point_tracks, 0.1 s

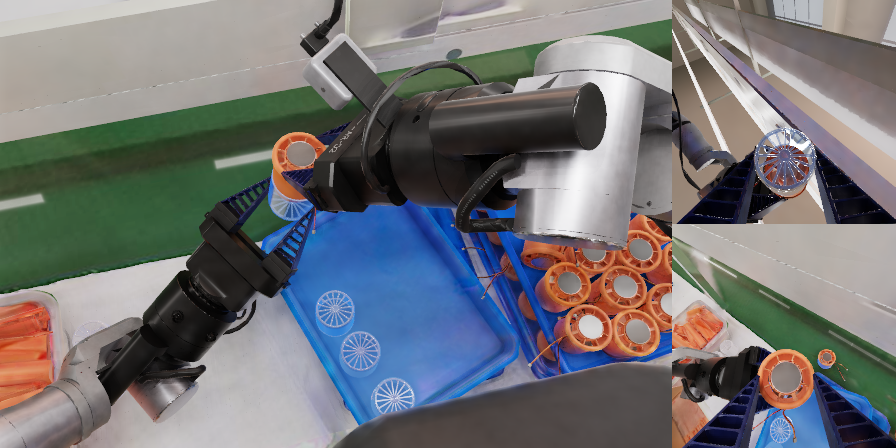R -30 -67 571, -68 -10 73, 58 -69 44, 54. L -48 -33 654, 66 -74 -11, -73 -67 15, 53. Camera 885, 0 -37 -93
0: (397.1, 158.7, 0.483)
1: (283.1, 180.9, 0.555)
2: (327.9, 133.1, 0.587)
10: (226.1, 272.2, 0.667)
11: (270.8, 174.0, 0.660)
12: (316.9, 216.7, 0.649)

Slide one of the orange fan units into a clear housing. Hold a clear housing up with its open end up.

0: (399.1, 173.5, 0.500)
1: (297.7, 177.2, 0.577)
2: (317.1, 156.1, 0.592)
10: (226.8, 272.5, 0.667)
11: (284.3, 186.0, 0.656)
12: (304.6, 204.8, 0.651)
